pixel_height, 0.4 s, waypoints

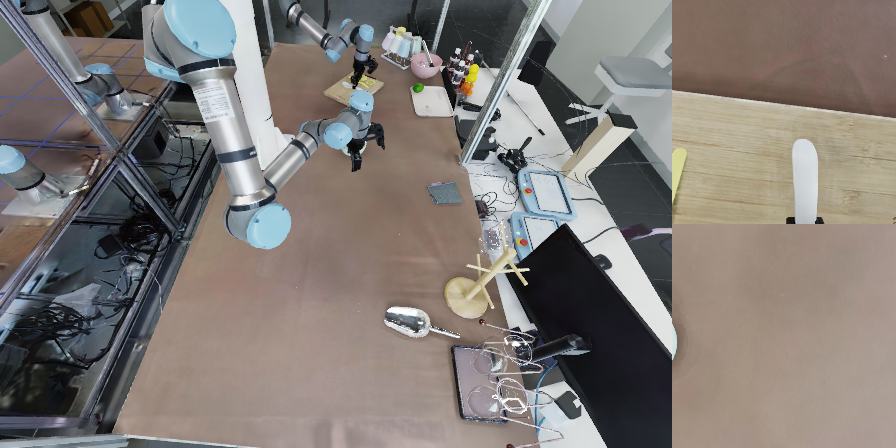R 73 810 874, -4 98 17, 17 18 -97, 87. L 125 943 1673, -12 99 6, -51 -1 -86, 14. Camera 1005, 1 82 57, 100 -1 0

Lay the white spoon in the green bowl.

R352162195500500500501 L355082089500500500486
